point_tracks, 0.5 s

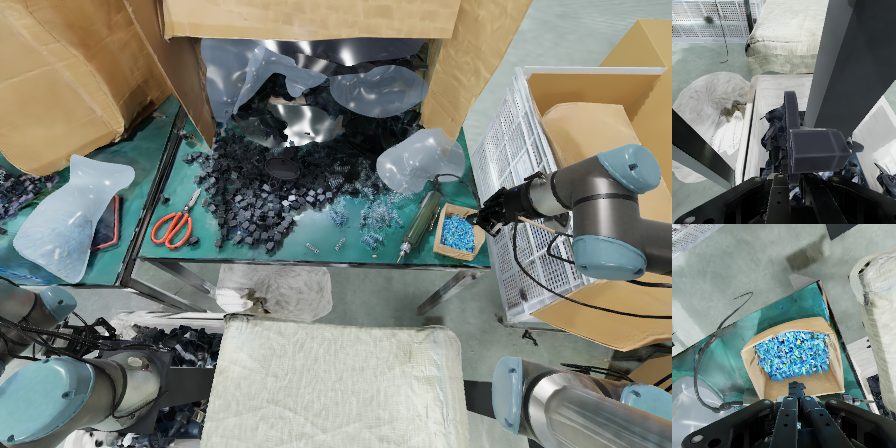R 330 -11 708, -34 23 91, -50 78 -38, 2. L -619 350 855, 63 36 68, -4 89 -45, 13. Camera 745, -2 -45 -89
0: (517.9, 205.0, 0.598)
1: (474.5, 215.8, 0.712)
2: (471.5, 222.9, 0.704)
10: (71.5, 340.6, 0.773)
11: (121.0, 350.6, 0.848)
12: (125.0, 338.5, 0.862)

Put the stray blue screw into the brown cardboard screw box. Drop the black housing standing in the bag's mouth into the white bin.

0: (517.8, 205.1, 0.598)
1: (474.3, 216.1, 0.712)
2: (471.5, 222.6, 0.704)
10: (108.1, 342.7, 0.851)
11: (151.0, 349.6, 0.928)
12: (153.1, 342.7, 0.937)
